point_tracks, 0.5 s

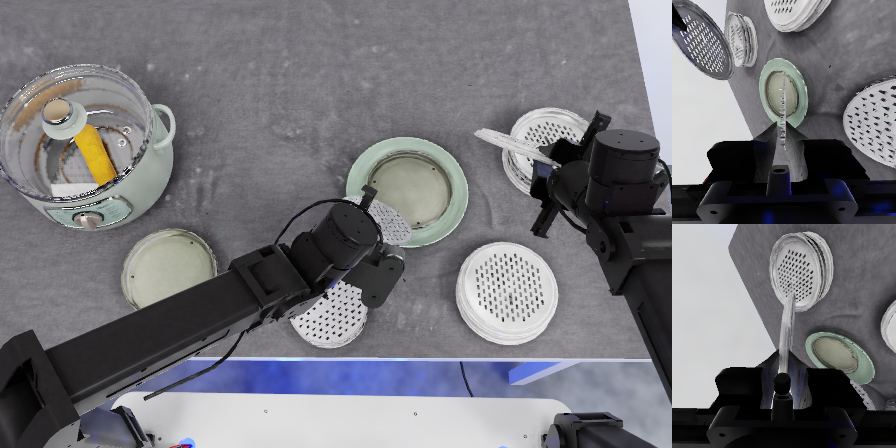R 281 -95 785, -13 -48 87, -33 84 42, 9. L 42 3 810, 42 -30 86, -39 79 47, 11. Camera 884, -2 -37 -93
0: (586.3, 192.9, 0.681)
1: (546.8, 145.0, 0.779)
2: (536.6, 163.9, 0.791)
10: (329.0, 255.7, 0.707)
11: (361.0, 234.3, 0.817)
12: (370.1, 217.1, 0.802)

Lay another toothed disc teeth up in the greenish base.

0: (586.1, 193.2, 0.682)
1: (545.0, 148.1, 0.781)
2: (538.0, 161.2, 0.790)
10: (413.8, 235.4, 0.777)
11: (411.0, 193.7, 0.879)
12: (412.8, 182.6, 0.868)
